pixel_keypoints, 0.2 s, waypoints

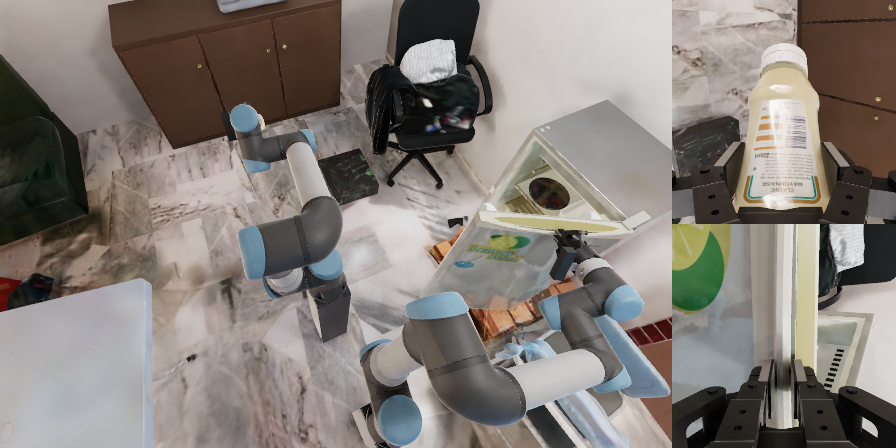R 661 36 1028, 5 -51 86, 7 -85 -52, 11. L -299 -359 1256, -14 -21 97, -25 -94 -24, 49. Camera 1177, 0 -50 -87

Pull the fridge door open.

R750561491723528489727518494 L439338507444336511447348503
